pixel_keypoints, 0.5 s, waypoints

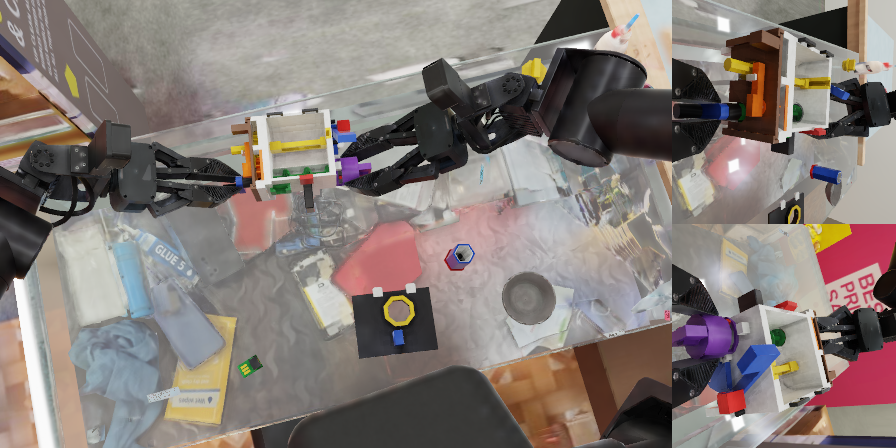R 25 -74 945, -85 31 43, -11 -89 43, 39. L -151 -56 946, 86 3 51, 11 96 -24, 14. Camera 961, 0 -20 -98

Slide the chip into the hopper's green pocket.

R594376500518431509517413491 L310433499396466497394417501
